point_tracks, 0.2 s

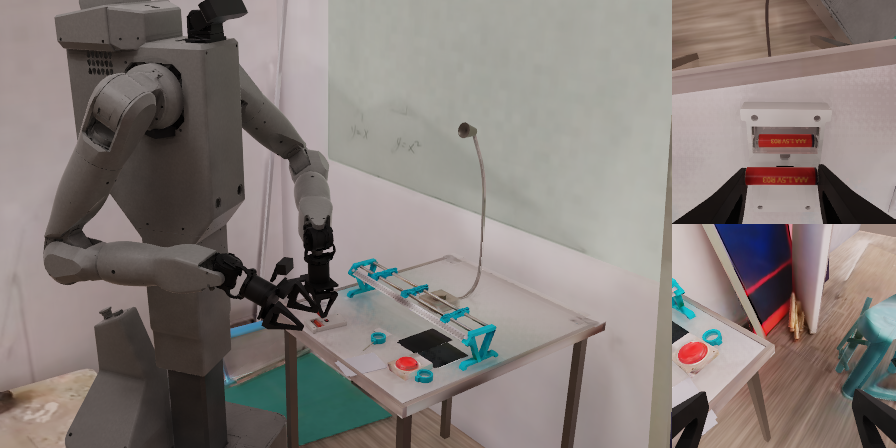R -66 205 1625, 88 46 -16, -34 34 -88, 89. L -44 232 1983, 1 94 35, -45 -31 84, 44. Camera 950, 0 -94 -34
0: (259.5, 291.2, 1.644)
1: (315.1, 306.1, 1.673)
2: (296.7, 328.2, 1.577)
10: (318.8, 269.4, 1.942)
11: (314.5, 305.5, 2.010)
12: (324.7, 315.1, 1.957)

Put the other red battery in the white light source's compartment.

0: (259.0, 292.0, 1.643)
1: (314.6, 306.9, 1.671)
2: (296.1, 329.1, 1.575)
10: (317.9, 272.6, 1.944)
11: (313.8, 308.8, 2.011)
12: (323.1, 318.0, 1.960)
